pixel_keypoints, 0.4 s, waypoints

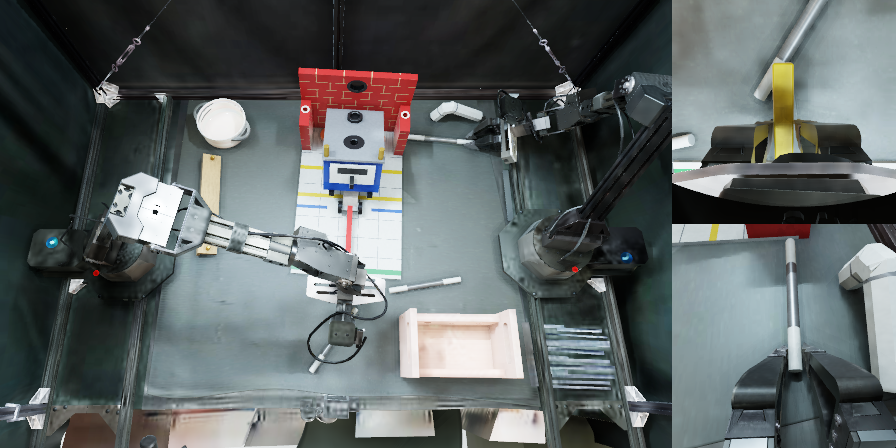R 330 -206 1081, -83 12 54, 9 -94 34, 11. L 22 155 937, 0 39 92, -100 -6 3, 16. Camera 965, 1 -33 -95

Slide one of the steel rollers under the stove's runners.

R683359502632381507632371503 L510584516505604514513605515
